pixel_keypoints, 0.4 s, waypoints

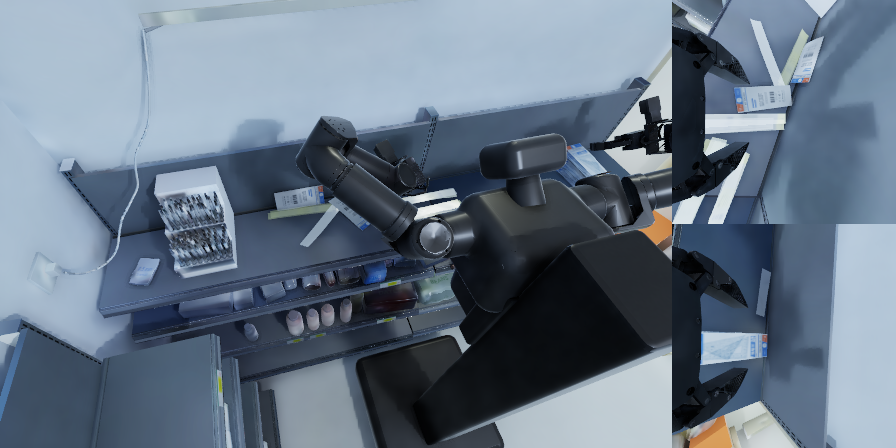R 977 -298 1270, -19 -12 97, 95 -26 16, 103. L 144 -101 1216, -29 20 94, 83 -44 35, 102. Camera 1027, 0 -60 -80

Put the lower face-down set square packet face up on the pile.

R794375500 L527447561526448557501476549
